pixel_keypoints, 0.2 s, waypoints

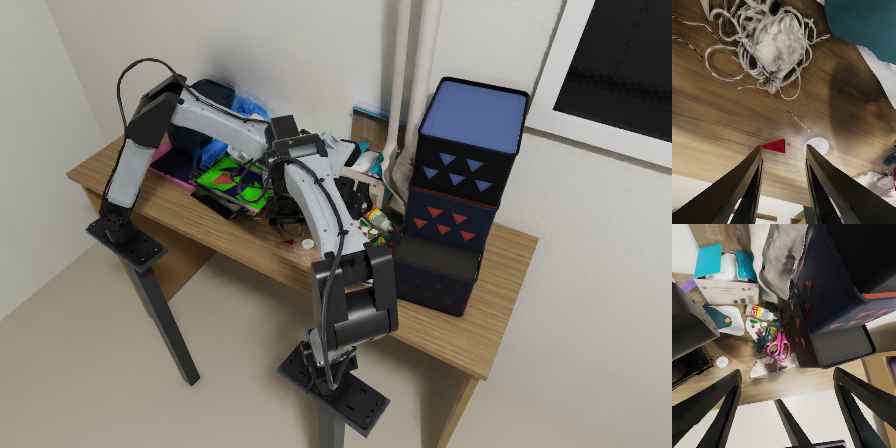R 22 -45 908, 51 15 85, 81 24 -53, 89. L -105 18 1138, 2 69 73, 100 -1 -2, 42. Camera 869, 1 -69 -73

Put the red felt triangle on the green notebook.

R477444500490457498534474501 L448464510466517509437517509
